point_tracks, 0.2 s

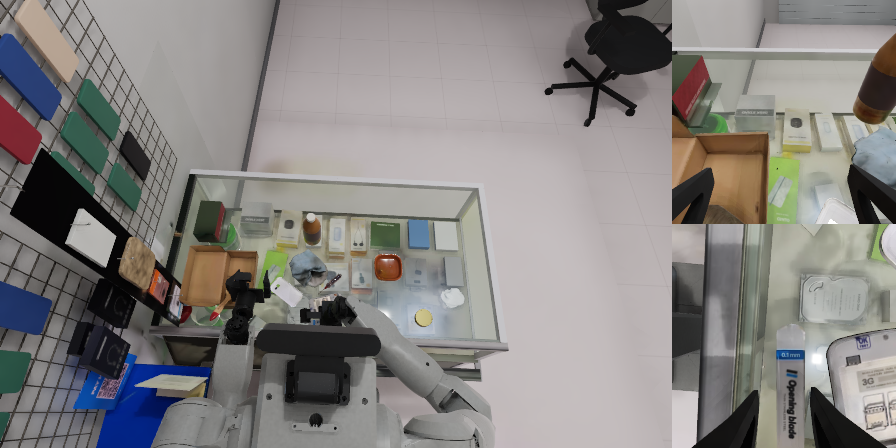R -44 335 1299, -36 43 83, -5 -90 44, 34. L -271 161 1240, 4 -68 73, 100 5 -1, 89. Camera 1336, 2 -44 -90
0: (335.5, 314.3, 1.199)
1: (323.2, 330.5, 1.287)
2: (322.7, 314.5, 1.311)
10: (244.8, 304.2, 1.152)
11: (269.5, 274.4, 1.240)
12: (236.1, 272.7, 1.241)

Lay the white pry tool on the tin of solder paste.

0: (336.3, 314.0, 1.204)
1: (323.9, 329.7, 1.293)
2: (323.6, 313.5, 1.317)
